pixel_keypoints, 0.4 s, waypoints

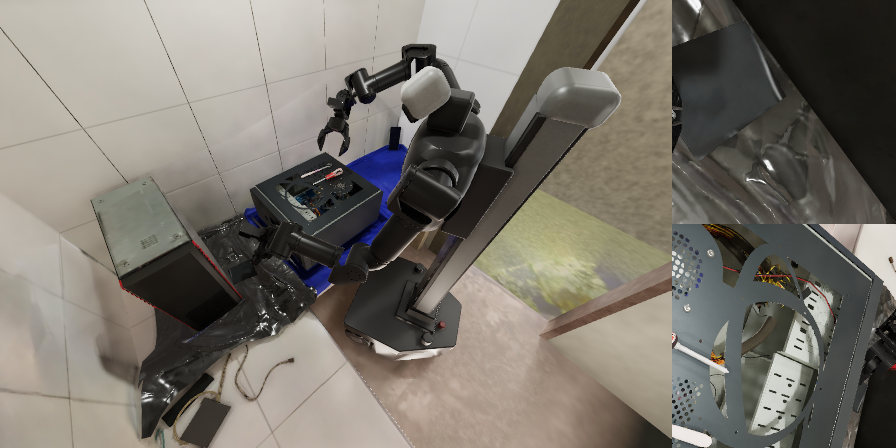R -32 -320 1099, -31 94 17, -89 -35 29, 92. L -363 162 1032, -62 50 60, 2 -76 65, 6. Camera 944, 1 -65 -76

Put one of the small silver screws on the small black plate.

R501359500503402502484394498 L428537504416552500415557508
